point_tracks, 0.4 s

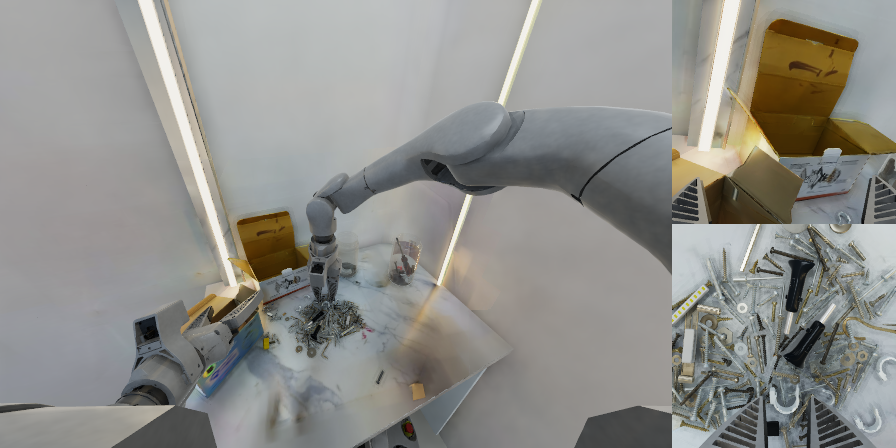R -36 246 682, 0 86 50, -99 -8 13, 31. L -244 191 495, -2 -15 99, 95 -32 -3, 119. Base. Camera 603, 0 -86 -51
0: (324.4, 270.7, 0.622)
1: (332.8, 298.6, 0.679)
2: (317.8, 296.7, 0.686)
10: (204.5, 337.4, 0.377)
11: (262.0, 293.7, 0.493)
12: (208.7, 311.5, 0.497)
base: (0.000, 0.000, 0.000)

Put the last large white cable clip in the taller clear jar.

0: (324.3, 273.2, 0.623)
1: (332.9, 300.8, 0.680)
2: (317.7, 299.1, 0.687)
10: (204.5, 337.4, 0.376)
11: (261.9, 293.7, 0.493)
12: (208.7, 311.5, 0.497)
base: (0.000, 0.000, -0.001)
